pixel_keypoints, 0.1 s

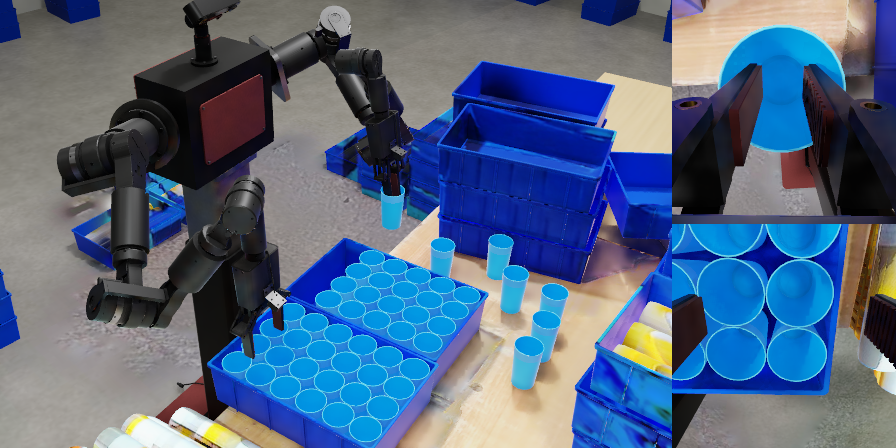R -144 239 1550, 3 83 56, -55 48 -69, 86. L 148 -76 2009, 16 88 44, -61 44 -65, 25. Camera 1268, 0 -83 -56

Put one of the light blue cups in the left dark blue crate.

R424608500 L551388496551457494563445497
